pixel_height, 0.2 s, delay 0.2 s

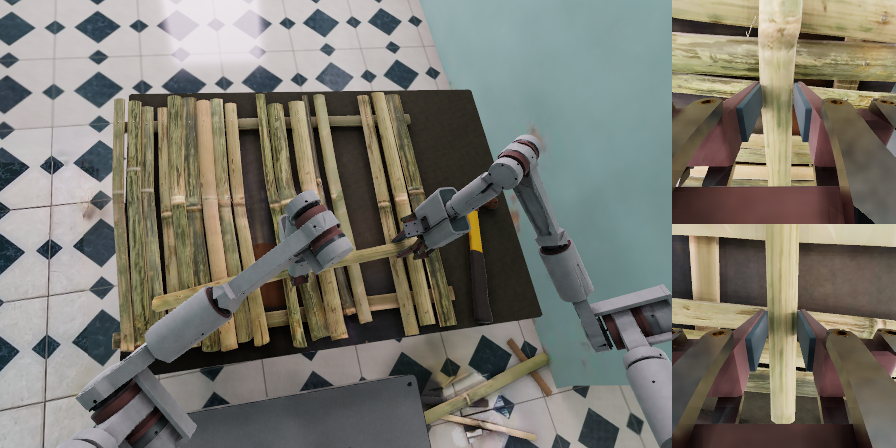R 281 800 276, -18 98 -5, -26 0 97, 26. L 54 804 219, 4 100 1, 29 0 -96, 28. Camera 873, 16 92 36, 98 -17 0

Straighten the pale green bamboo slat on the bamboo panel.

R399249058500500500474 L292270054500501500472
